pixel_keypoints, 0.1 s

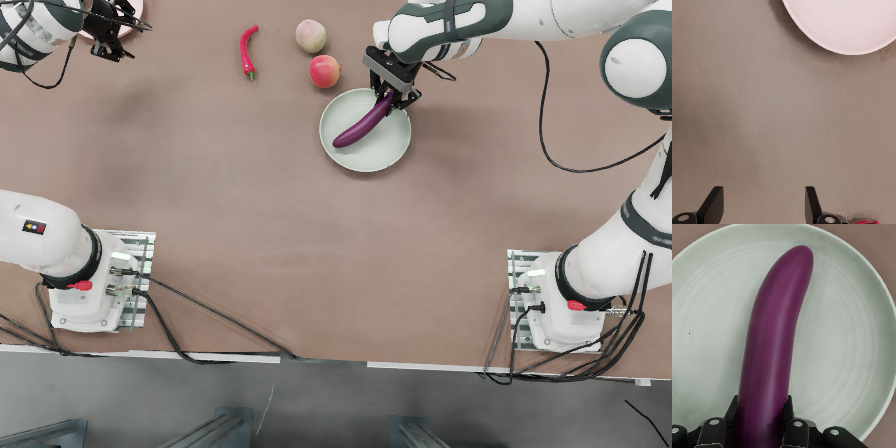R 117 -285 1131, -25 54 80, -75 -63 19, 32. L -469 -421 1075, 22 5 98, 33 -94 -3, 60. Camera 1064, 1 -27 -96

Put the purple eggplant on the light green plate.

R563267503548329507541321501 L243188530287197526275246529
